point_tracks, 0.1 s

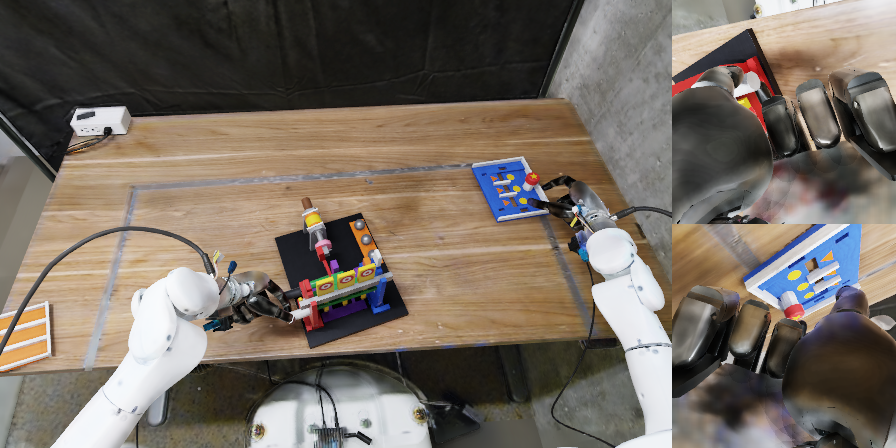R 473 -65 993, -50 -7 86, -76 52 -39, 48, tips -22 -137 241, -21 -196 242, 3 -143 142, 23 -147 143, 40 -148 124. L -87 183 840, 63 68 37, -32 -20 92, 15, tips -40 154 229, -41 178 229, -19 151 138, 1 153 133, 18 163 120. Camera 875, 0 -55 -83
0: (591.5, 197.2, 0.889)
1: (547.5, 189.1, 1.007)
2: (530.7, 203.6, 0.980)
3: (-0.022, -0.137, 0.241)
4: (-0.021, -0.196, 0.242)
5: (0.003, -0.143, 0.142)
6: (0.023, -0.147, 0.143)
7: (0.040, -0.148, 0.124)
10: (248.6, 278.0, 0.796)
11: (289.6, 313.3, 0.857)
12: (293.7, 320.4, 0.824)
13: (-0.040, 0.154, 0.229)
14: (-0.041, 0.178, 0.229)
15: (-0.019, 0.151, 0.138)
16: (0.001, 0.153, 0.133)
17: (0.018, 0.163, 0.120)

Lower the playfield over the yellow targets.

0: (594.9, 191.4, 0.896)
1: (553.0, 183.5, 1.015)
2: (534.7, 197.6, 0.989)
10: (248.6, 278.1, 0.796)
11: (290.5, 314.8, 0.850)
12: (292.8, 318.9, 0.831)
13: (-0.040, 0.153, 0.229)
